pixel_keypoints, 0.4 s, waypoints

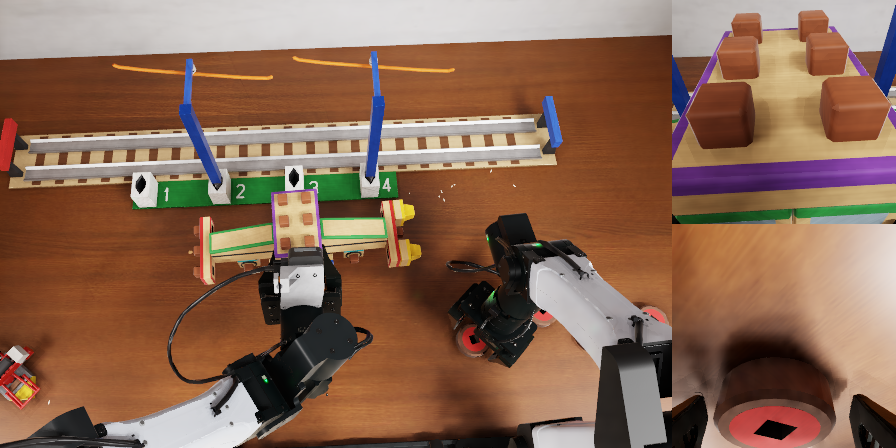R 219 181 875, -18 54 83, 71 65 -27, 70. L -51 45 784, -7 -80 60, 100 -6 4, 64. Camera 899, 0 -37 -93

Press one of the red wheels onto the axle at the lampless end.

R670624500626654495650687507 L467663500480545499449549501
